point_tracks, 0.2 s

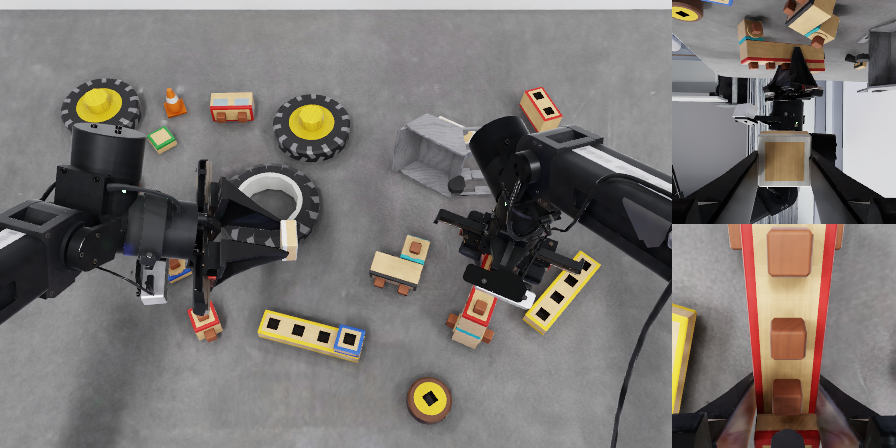R 201 55 757, 2 47 88, -90 -37 22, 31. L -60 16 611, 93 11 35, -10 -85 52, 31. Camera 716, 1 -51 -86
0: (517.8, 222.2, 0.651)
1: (513.4, 274.8, 0.751)
2: (474.7, 259.2, 0.762)
10: (157.1, 226.4, 0.569)
11: (276.8, 218.2, 0.624)
12: (279.1, 260.9, 0.598)

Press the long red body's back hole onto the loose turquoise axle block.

0: (518.9, 221.7, 0.648)
1: (501.5, 270.2, 0.751)
2: (486.4, 264.1, 0.755)
10: (157.0, 226.3, 0.569)
11: (277.4, 230.6, 0.616)
12: (278.3, 247.4, 0.606)
